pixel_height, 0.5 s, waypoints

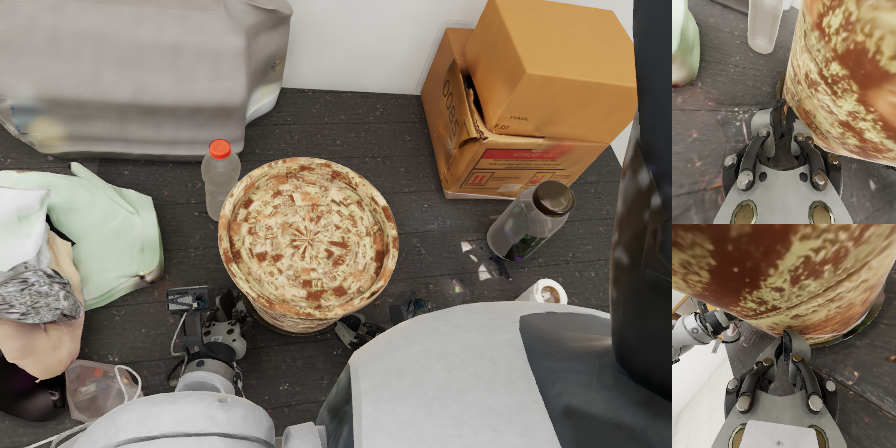R 132 782 280, -83 17 53, 54 52 66, 0. L -48 792 321, 12 34 93, 93 -36 1, 0. Camera 855, 14 84 52, 99 -16 0

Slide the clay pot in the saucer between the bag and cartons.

R343320081501503501500 L245290075502501498500
